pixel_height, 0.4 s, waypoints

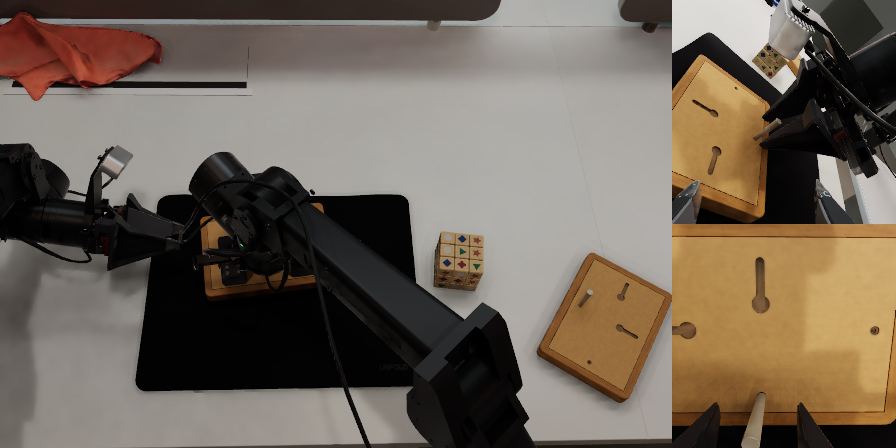R -64 803 398, -4 97 24, 99 0 16, 42. L -186 765 421, 98 18 -2, 11 -69 -72, 62. Camera 857, 2 87 50, 100 -3 0

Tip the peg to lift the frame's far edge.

R268269049501500500458 L170236092500500500499
